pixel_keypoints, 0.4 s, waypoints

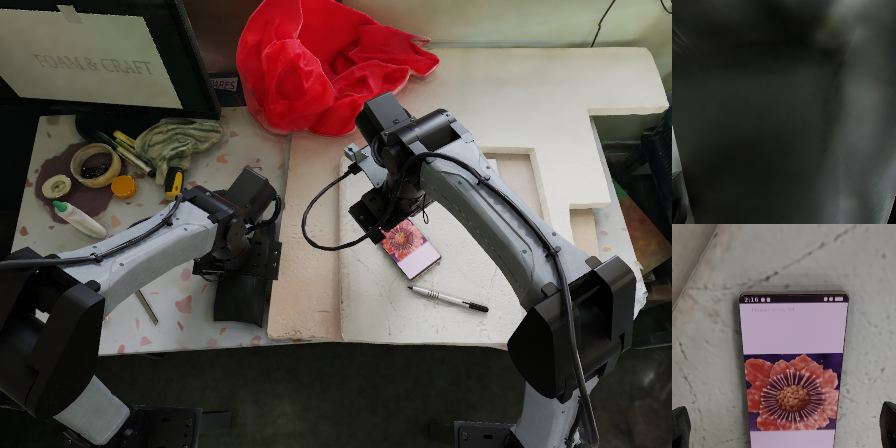R 91 -15 743, -4 31 95, 80 -56 22, 93. L -166 79 820, -1 37 93, 100 6 -2, 96. Camera 805, 0 -37 -93

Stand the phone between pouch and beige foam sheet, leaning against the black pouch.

R565459569532530556580478554 L384526424437558435372551441
